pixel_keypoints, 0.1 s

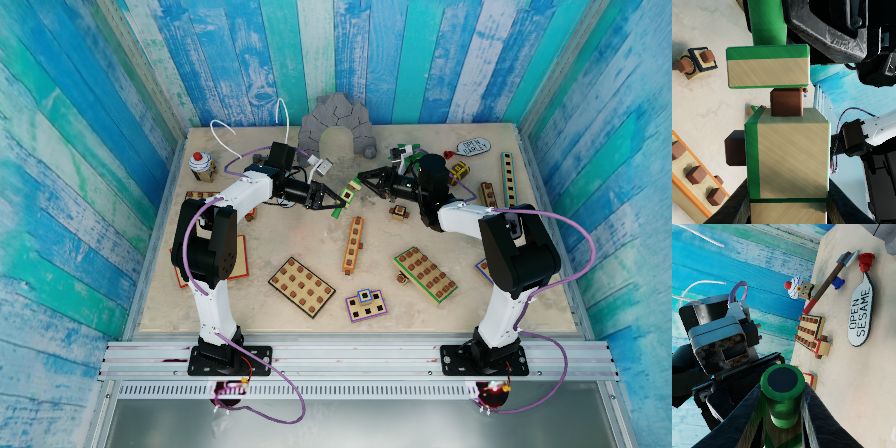R 69 -118 940, -91 -26 33, 27 25 93, 17. L 11 -52 930, 95 25 16, 15 3 -99, 31. Camera 943, -2 -49 -87

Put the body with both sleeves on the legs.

R572445499526425507528430491 L458454501505472519504473486
